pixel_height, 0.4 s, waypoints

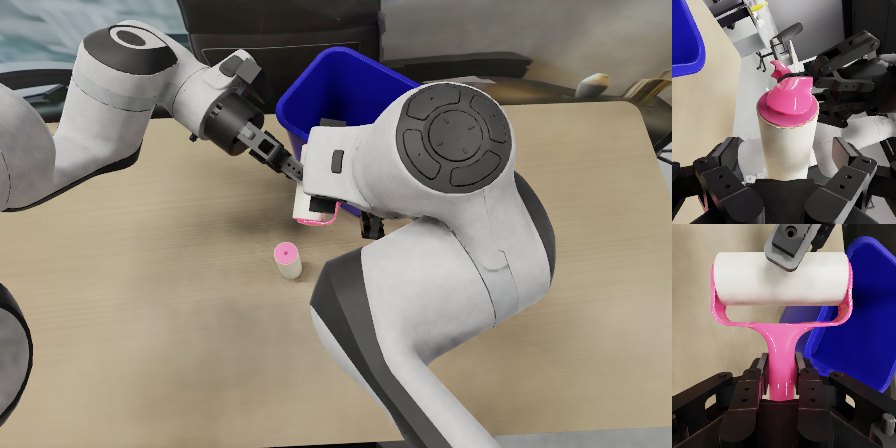R 44 532 264, -8 93 36, 13 -34 93, 21. L -36 544 281, 79 16 -59, -6 -94 -34, 85. Camera 862, 0 93 37, 100 0 0

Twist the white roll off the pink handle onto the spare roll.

R370190329500500500479 L309184319500499502501
